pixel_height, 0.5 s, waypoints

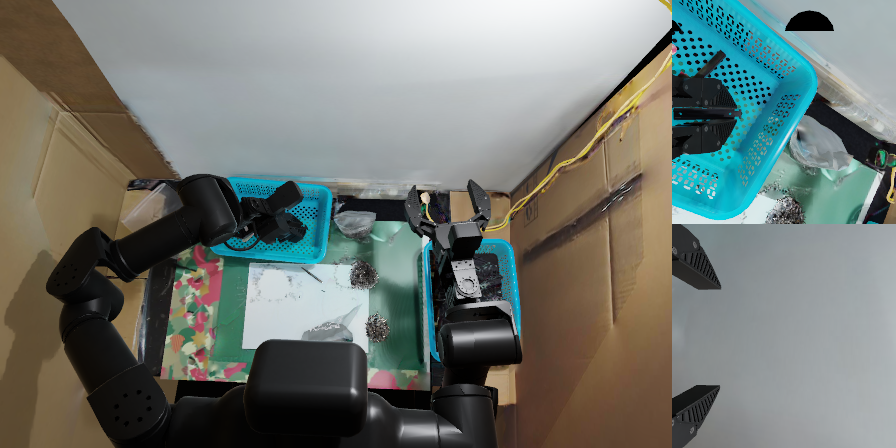R 206 951 396, -10 24 97, 99 -1 10, 108. L -103 1203 368, 36 92 18, 45 0 -89, 14. Camera 1229, -1 95 30, 100 1 0

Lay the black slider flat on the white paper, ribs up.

L296220089501500500486
